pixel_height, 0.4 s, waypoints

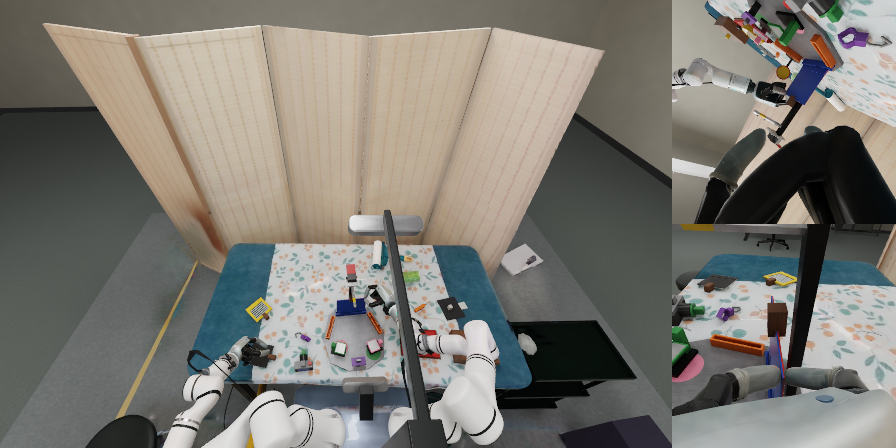R 112 1079 595, -91 41 5, 3 -6 100, 2, tips 3 98 105, -10 108 137, -15 84 77, -31 79 71, -50 84 67. L -266 1031 366, 89 24 40, -46 56 69, 31, tips 26 95 122, 49 121 140, 39 79 81, 55 75 68, 71 79 61. Camera 1216, -1 72 70, 100 1 0

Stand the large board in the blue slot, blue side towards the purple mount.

R364299128500500500498t500500500i500500500 L267349185500500500506t500500499
